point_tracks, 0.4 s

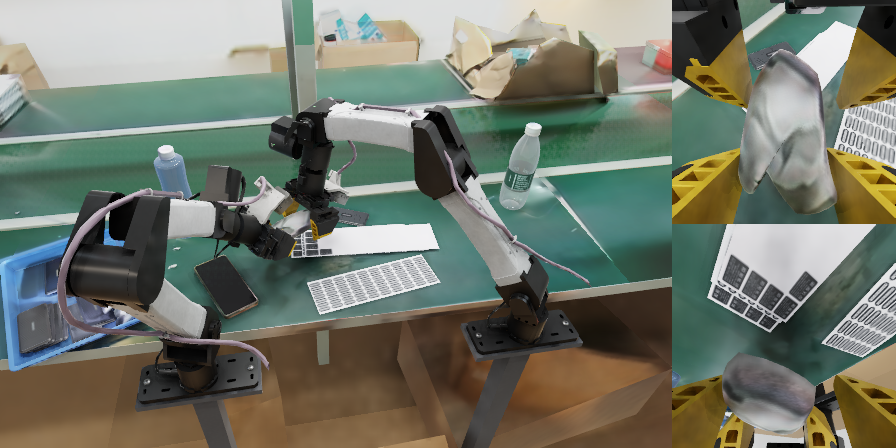R -69 2 1015, -19 86 48, 68 47 -56, 83. L -118 25 990, 55 15 82, 70 45 -55, 60. Camera 754, 0 -77 -64
0: (312.6, 174.1, 0.957)
1: (288.5, 214.1, 1.044)
2: (319.4, 236.6, 0.986)
10: (237.7, 227.7, 0.891)
11: (291.7, 245.4, 0.967)
12: (267.2, 227.4, 1.012)

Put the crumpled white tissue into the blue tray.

0: (317.7, 165.3, 0.954)
1: (293.3, 205.8, 1.042)
2: (324.7, 228.4, 0.983)
10: (237.7, 231.9, 0.893)
11: (290.3, 249.4, 0.970)
12: (269.0, 233.3, 1.010)
